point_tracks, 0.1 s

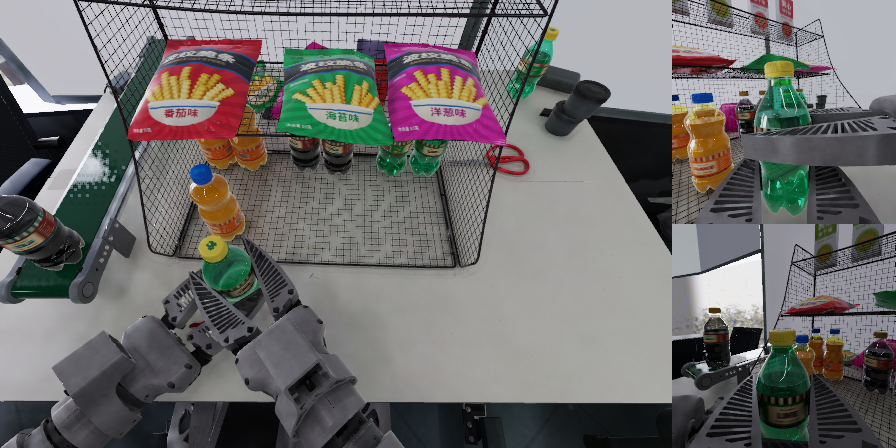R -147 54 411, -64 -61 47, 77 -54 34, 68. L -130 75 448, 64 -61 46, 77 55 -33, 66. Camera 494, 0 -53 -85
0: (274.5, 335.2, 0.355)
1: (194.2, 284.7, 0.396)
2: (253.3, 245.9, 0.426)
10: (171.9, 342.2, 0.392)
11: (266.2, 294.9, 0.433)
12: (225.9, 258.7, 0.462)

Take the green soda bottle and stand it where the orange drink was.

0: (274.4, 335.2, 0.355)
1: (196.6, 283.1, 0.397)
2: (251.0, 247.4, 0.425)
10: (172.0, 343.2, 0.393)
11: (264.4, 294.4, 0.436)
12: (227.9, 261.5, 0.462)
